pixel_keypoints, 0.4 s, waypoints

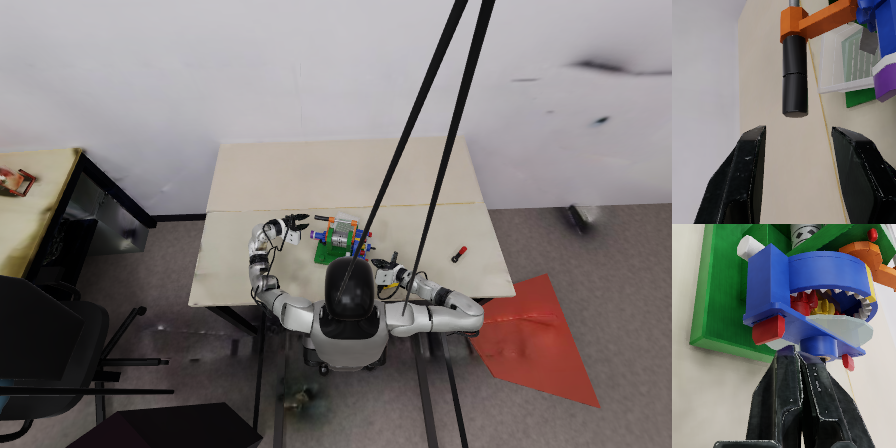R 138 134 1073, -68 -31 66, 13 -95 -30, 0. L -108 -12 1095, 81 -25 53, -8 85 52, 33. Camera 1119, -1 -49 -87

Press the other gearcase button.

R565583501537566502538559503 L441508500470502497471488503
